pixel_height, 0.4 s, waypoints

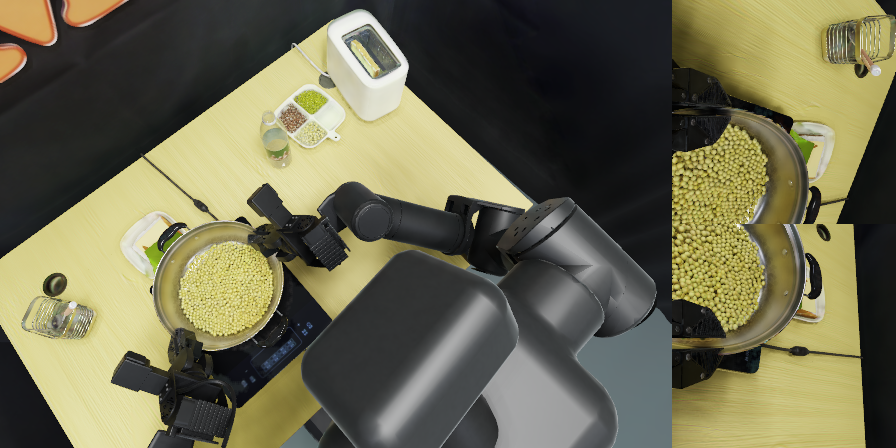R -173 857 233, -62 75 23, 55 21 81, 11. L -320 855 16, -44 75 50, 54 -22 81, 10. Camera 984, 0 96 29, 100 0 0

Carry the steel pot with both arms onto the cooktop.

R256236123500501500490 L180339122499500500490
